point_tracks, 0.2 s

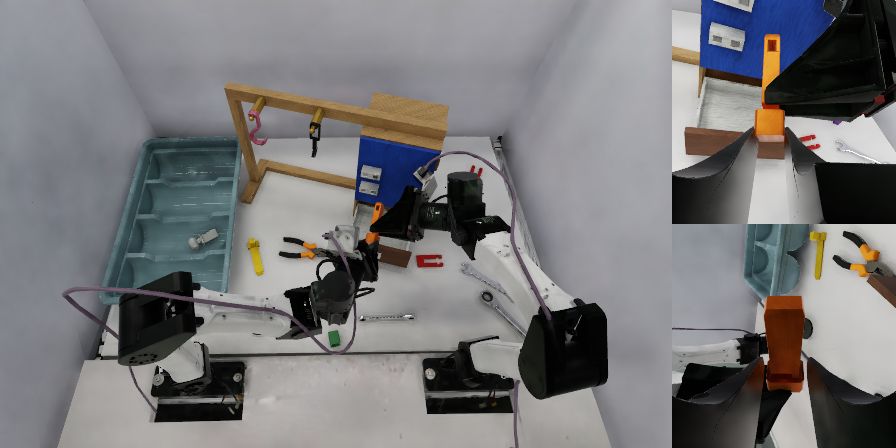R 94 8 835, -89 -9 44, 40 31 86, 35. L 72 42 821, 35 -78 52, 88 9 -46, 23. Camera 942, 1 -53 -85
0: (434.5, 233.2, 0.782)
1: (375.3, 223.9, 0.811)
2: (382.9, 231.5, 0.859)
10: (351.0, 292.3, 0.758)
11: (378.9, 244.8, 0.811)
12: (360.5, 242.5, 0.831)

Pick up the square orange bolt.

0: (445.7, 234.4, 0.772)
1: (385.4, 224.8, 0.802)
2: (392.7, 232.7, 0.850)
10: (351.2, 292.4, 0.758)
11: (374.0, 244.2, 0.816)
12: (365.4, 243.2, 0.825)
